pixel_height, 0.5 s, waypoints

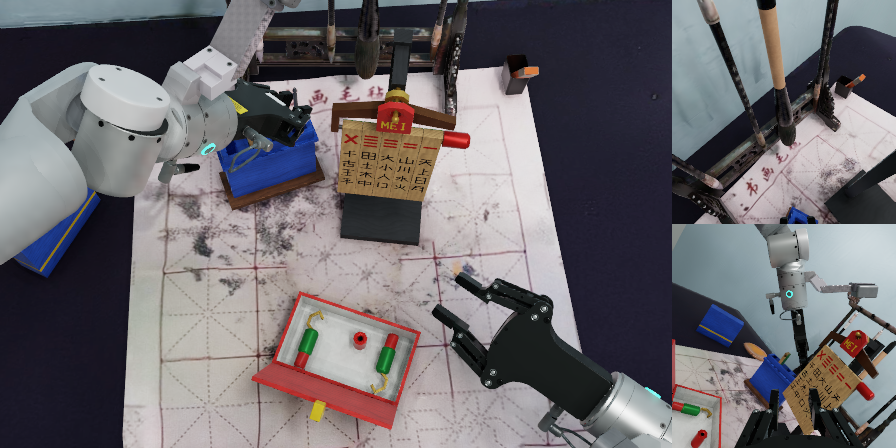R 106 624 210, -81 -8 58, 50 -61 61, 27. L -44 669 436, 46 71 54, 77 -1 -64, 17. Camera 808, 0 91 41, 100 0 0

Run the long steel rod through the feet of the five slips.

R459302185500500500499 L293107139500500500483
